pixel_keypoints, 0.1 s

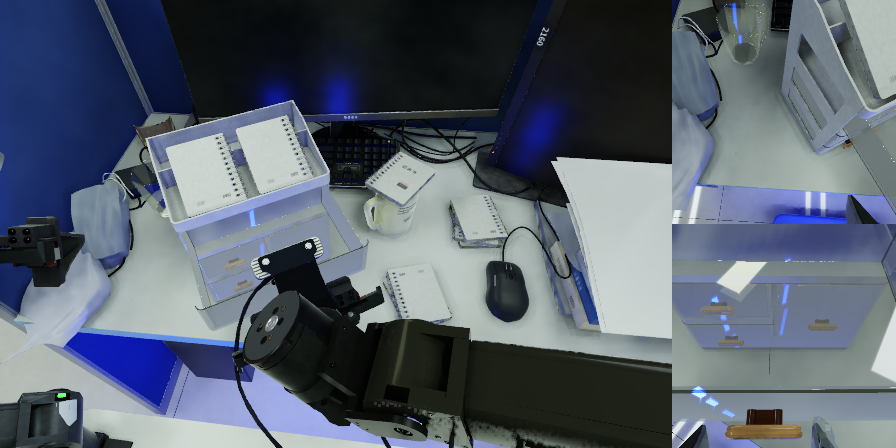R -51 94 476, -34 -22 91, 90 -34 26, 47. L -315 19 395, 8 -13 99, 100 -1 -8, 89. Camera 616, 0 -62 -78

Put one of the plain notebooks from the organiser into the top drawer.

R496701461423648461504596482 L114556528266515523170519517
